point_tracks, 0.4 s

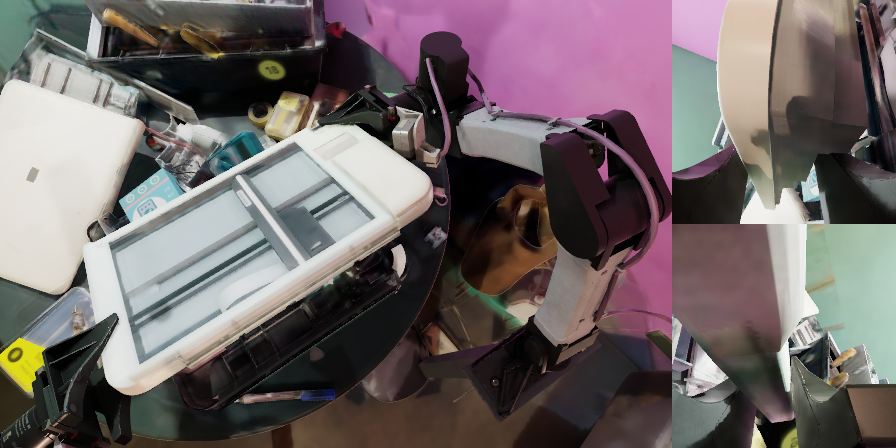R -11 -149 680, -91 39 -14, -22 -74 -64, 23. L -249 131 506, 72 -65 23, 33 62 72, 45. Camera 764, 1 -33 -94
0: (396.7, 103.0, 0.697)
1: (332.3, 141.5, 0.694)
2: (326.1, 117.6, 0.666)
10: (34.0, 412.7, 0.478)
11: (142.3, 347.3, 0.529)
12: (104.8, 323.4, 0.482)

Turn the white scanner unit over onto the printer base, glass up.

0: (401.8, 118.2, 0.710)
1: (334.2, 145.3, 0.706)
2: (333.5, 137.9, 0.688)
10: (81.1, 436.4, 0.542)
11: (155.8, 359.7, 0.588)
12: (149.1, 357.4, 0.570)
